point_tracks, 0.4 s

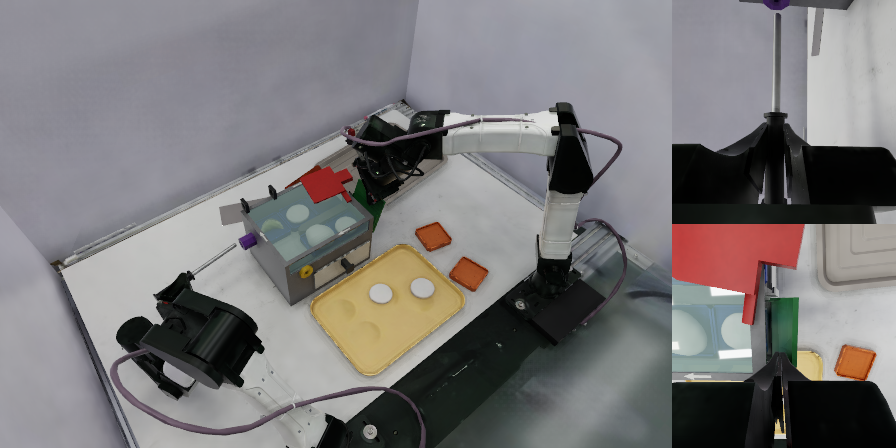R 77 -58 1003, -36 20 91, 81 -43 41, 0. L -318 124 943, 26 -70 66, 5 69 72, 18. Camera 903, 0 -65 -76
0: (395.8, 183.2, 0.894)
1: (366.8, 199.9, 0.999)
2: (373.7, 196.3, 1.007)
10: (156.1, 331.2, 0.864)
11: (188.7, 287.7, 0.957)
12: (183.5, 277.0, 0.930)

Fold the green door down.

0: (408.8, 185.3, 0.943)
1: (380.3, 200.5, 1.049)
2: (386.7, 196.9, 1.057)
10: (156.2, 331.2, 0.864)
11: (187.6, 285.2, 0.951)
12: (184.8, 279.5, 0.936)
